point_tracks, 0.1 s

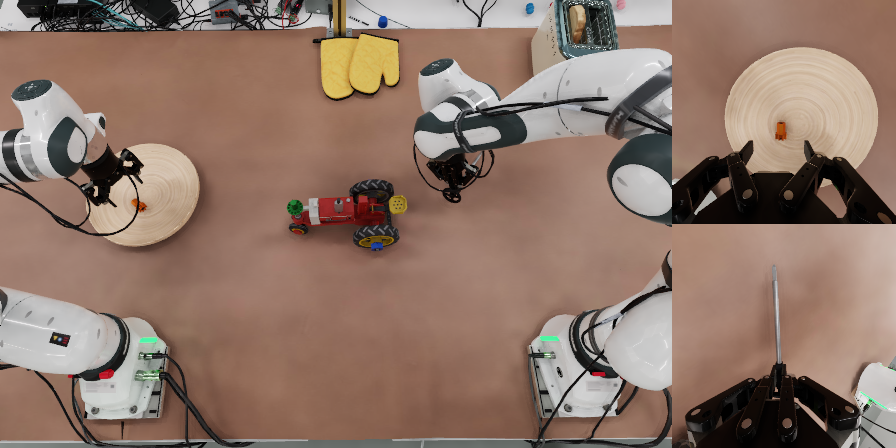R 311 -92 1083, 32 64 70, 74 28 -61, 12. L -531 -78 1059, 5 46 88, 61 -71 34, 83. Camera 1045, -1 -36 -93
0: (449.4, 153.6, 0.999)
1: (449.9, 187.0, 1.093)
2: (461.3, 189.9, 1.073)
10: (101.7, 165.6, 0.953)
11: (143.0, 179.6, 1.076)
12: (111.4, 207.5, 1.041)

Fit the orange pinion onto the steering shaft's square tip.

0: (449.4, 153.6, 0.999)
1: (452.0, 187.6, 1.089)
2: (459.0, 189.4, 1.077)
10: (108.3, 173.0, 0.987)
11: (147.0, 186.4, 1.111)
12: (115.9, 213.0, 1.074)
